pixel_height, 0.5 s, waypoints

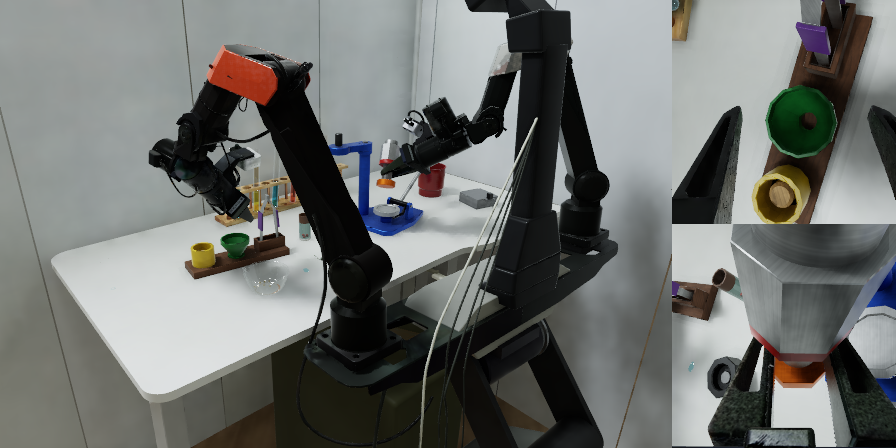R 125 352 1150, -80 52 29, 55 46 70, 23. L -200 373 963, 28 68 68, 74 30 -60, 67. Camera 501, 0 39 92, 100 0 0

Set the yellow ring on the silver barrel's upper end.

R387181124522511490489 L213227097479484488501
